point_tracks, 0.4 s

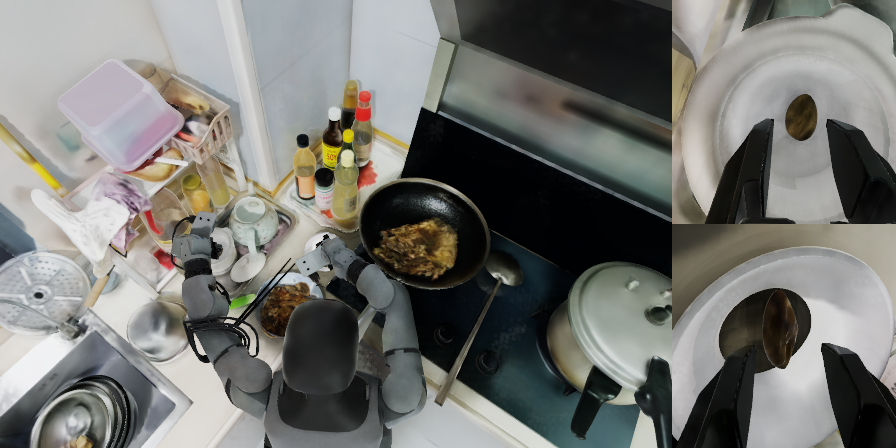R -32 81 1114, -18 11 98, -47 -88 1, 35. L -331 66 1091, 9 7 99, 98 19 -11, 31. Camera 1017, 1 -53 -85
0: (332.1, 251.3, 0.997)
1: (329.2, 262.0, 1.114)
2: (319.9, 244.3, 1.114)
10: (194.4, 247.5, 0.972)
11: (222.9, 250.0, 1.088)
12: (205.2, 246.3, 1.094)

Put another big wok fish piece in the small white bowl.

0: (337.3, 243.6, 0.939)
1: (333.0, 253.0, 1.058)
2: (324.3, 234.1, 1.056)
10: (184.6, 245.1, 0.912)
11: (216.6, 245.6, 1.029)
12: (198.0, 241.4, 1.034)
